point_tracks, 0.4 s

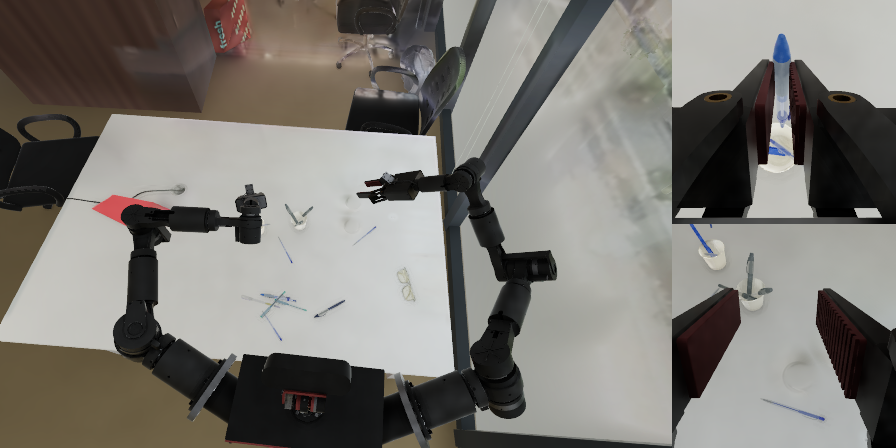R 99 -119 1217, -65 -1 76, 52 -74 43, 47. L -317 -103 1336, -22 -18 96, 97 -18 18, 9. Camera 1367, 2 -48 -88
0: (391.7, 187.3, 1.126)
1: (360.0, 196.4, 1.202)
2: (369.4, 182.8, 1.231)
10: (251.7, 200.2, 1.221)
11: (255.9, 196.0, 1.338)
12: (248.3, 197.2, 1.333)

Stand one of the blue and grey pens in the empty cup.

0: (392.1, 186.5, 1.125)
1: (360.2, 195.9, 1.201)
2: (369.9, 182.0, 1.231)
10: (253.0, 204.0, 1.243)
11: (256.5, 200.0, 1.361)
12: (250.0, 201.0, 1.356)
